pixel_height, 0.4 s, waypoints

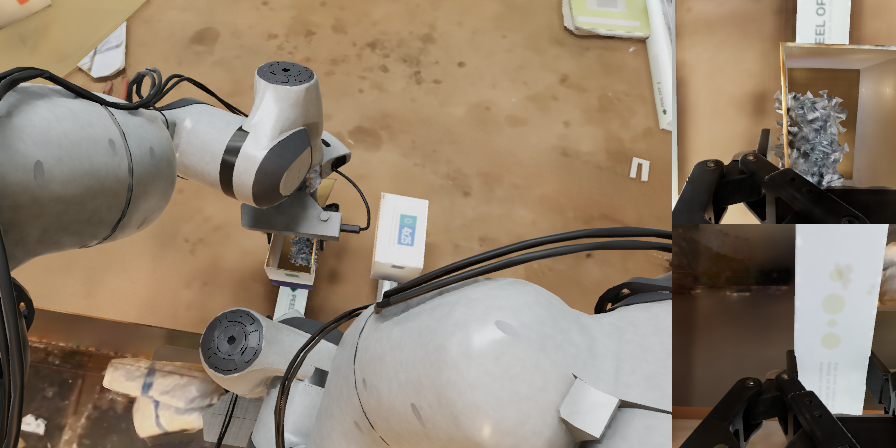R -104 834 103, 1 100 0, -99 1 15, 51. L -69 757 326, -3 97 -23, -99 0 13, 87. Camera 851, 0 90 43, 100 0 0

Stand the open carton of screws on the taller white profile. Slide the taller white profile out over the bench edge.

R274381043500501501529 L291228152499500500501
